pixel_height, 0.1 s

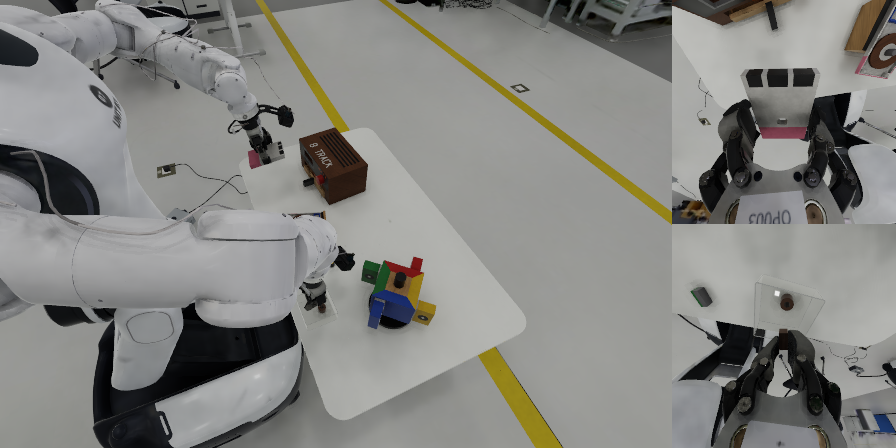R -62 784 366, -4 100 -3, 61 0 -79, 12. L -222 664 811, 20 98 5, 24 0 -97, 73. Camera 865, 0 78 62, 100 0 0

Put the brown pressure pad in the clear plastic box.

R313302074500500500495 L266153201500500500493
